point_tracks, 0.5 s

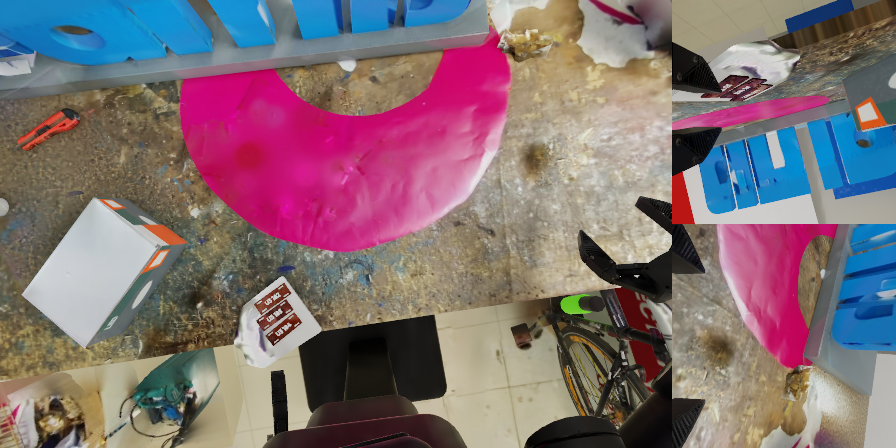R 444 -21 668, -37 -70 61, 86 -50 -4, 103. L -116 311 801, -7 -99 13, 21 -14 -97, 32. Camera 852, -6 -1 -100
0: (663.9, 265.7, 0.594)
1: (568.3, 229.6, 0.671)
2: (634.0, 192.7, 0.665)
10: (281.2, 442.3, 0.786)
11: (279.0, 382.1, 0.776)
12: (277.3, 376.0, 0.826)

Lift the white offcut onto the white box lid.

10: (286.5, 440.8, 0.806)
11: (279.2, 383.8, 0.790)
12: (280.3, 376.6, 0.841)
